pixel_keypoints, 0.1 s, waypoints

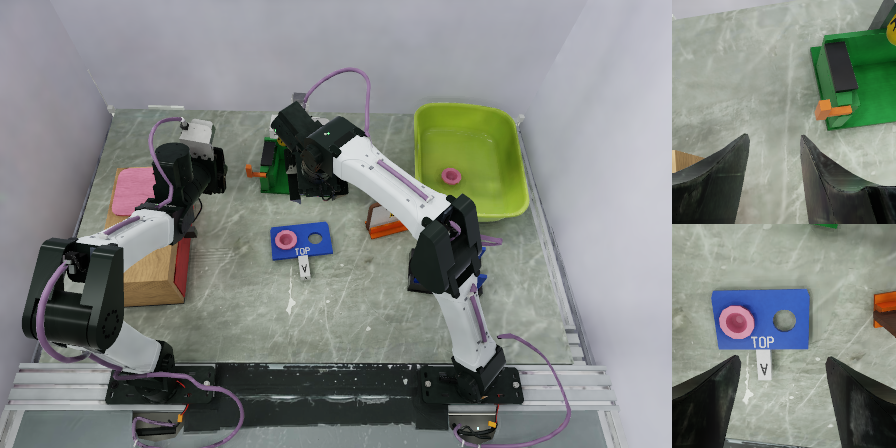R -43 -60 946, -11 9 99, 99 -10 11, 66. L -266 -127 991, 16 -61 78, 98 18 -6, 41. Camera 946, 4 -51 -86

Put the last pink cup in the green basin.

R457473521436483520479479518 L359459499392418501369412500
